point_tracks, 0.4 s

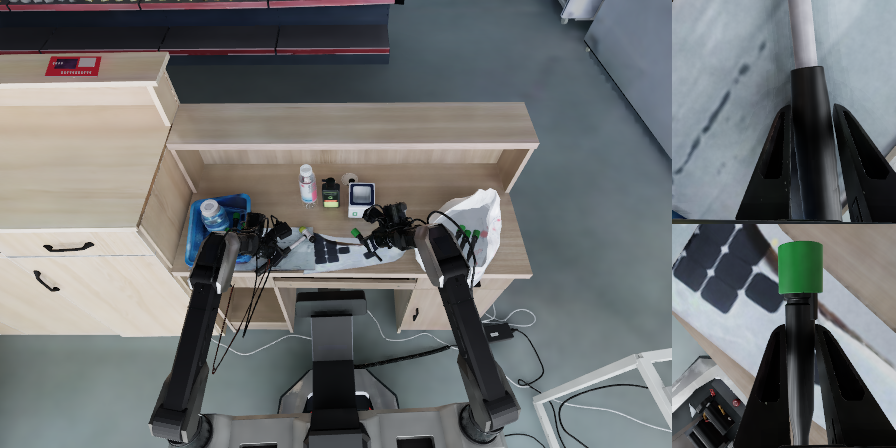R 91 53 1258, -59 10 80, 70 -43 56, 15. L -179 97 1292, 44 18 88, 60 67 -44, 24. Camera 1153, -2 -55 -83
0: (389.7, 237.7, 1.161)
1: (360.4, 242.7, 1.248)
2: (367.6, 237.8, 1.268)
10: (260.7, 248.2, 1.187)
11: (286.2, 257.5, 1.283)
12: (279.2, 248.3, 1.302)

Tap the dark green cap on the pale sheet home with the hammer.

0: (383.2, 240.3, 1.137)
1: (353.4, 236.3, 1.223)
2: (358.0, 235.4, 1.235)
10: (261.2, 248.9, 1.192)
11: (288.5, 260.4, 1.282)
12: (278.2, 246.7, 1.311)
